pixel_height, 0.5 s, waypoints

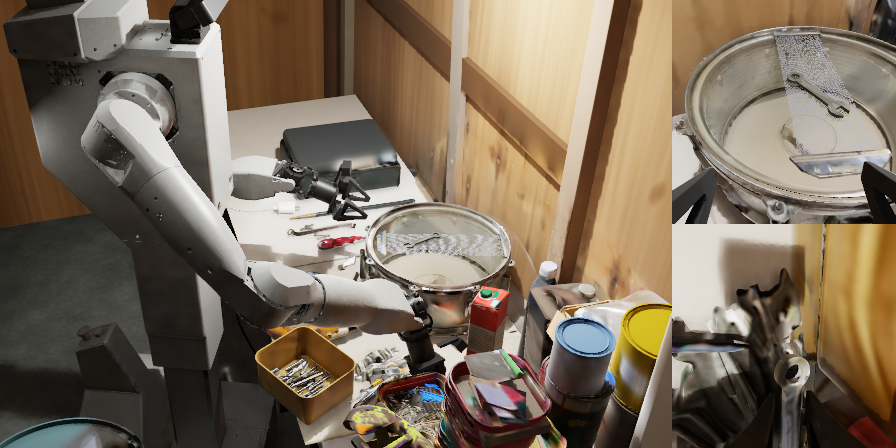R 227 1354 1291, 31 88 -36, 26 -44 -86, 19. L 76 1157 1772, 93 36 -13, -13 -2 -99, 89. Camera 1383, 0 56 83, 100 0 0

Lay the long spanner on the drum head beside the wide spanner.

R429314176521483497481 L365207227
